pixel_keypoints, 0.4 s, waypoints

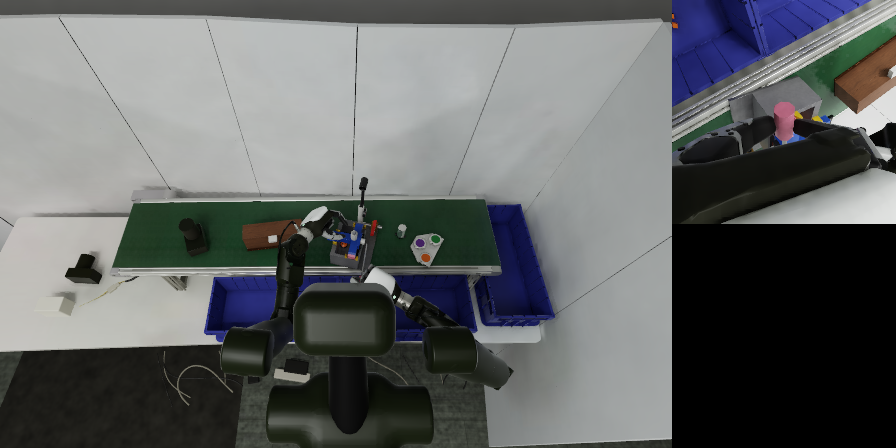R 82 181 1187, -35 -11 93, -85 -39 -36, 15, tips -4 128 169, -7 163 174, -15 118 112, -34 121 109, -54 124 107. L 27 23 1283, 82 39 42, 19 -87 45, 35, tips 6 126 168, 8 180 172, 20 125 109, 38 127 108, 58 129 106. Camera 1270, -2 -51 -86

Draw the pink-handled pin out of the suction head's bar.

R550580542538571538533567544t500500500 L466500492494502506492527508i500501500
